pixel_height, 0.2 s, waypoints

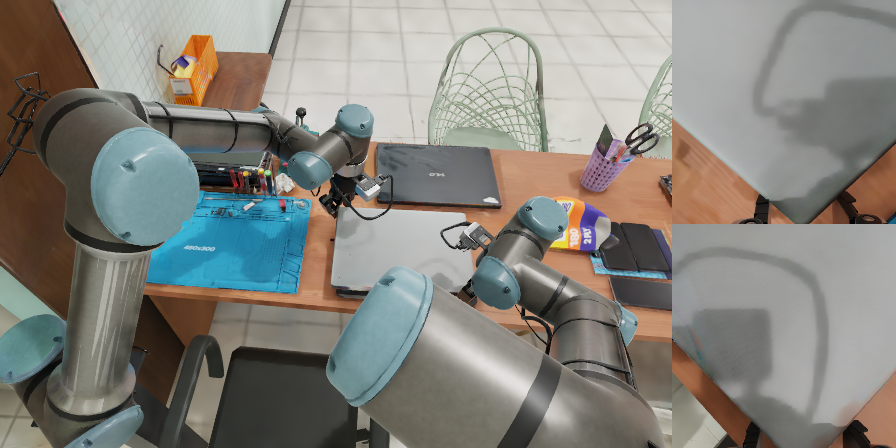R 302 836 467, -10 99 12, 75 0 66, 53. L 10 831 702, -9 99 10, -75 0 -66, 42. Camera 887, 0 79 62, 100 0 0

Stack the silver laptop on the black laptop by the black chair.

R473291053500500500483 L339208057500500500495
